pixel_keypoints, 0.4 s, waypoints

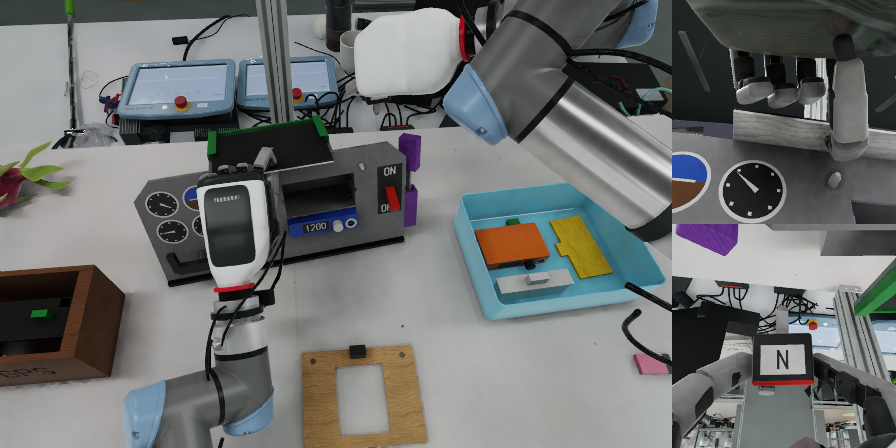R 69 -235 753, -13 -5 99, -98 18 -12, 42, tips -6 75 238, -4 139 227, -24 81 150, -42 83 144, -64 89 139. L -103 -94 723, 21 -62 76, -6 -78 -62, 5, tips 7 106 224, 3 131 219, 19 91 151, 38 92 152, 53 88 140. Camera 794, 1 -53 -85

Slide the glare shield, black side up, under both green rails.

R558265500545296497534299503t500499500i500499500 L412476507437405508438420504t500500500i500500500m500500500
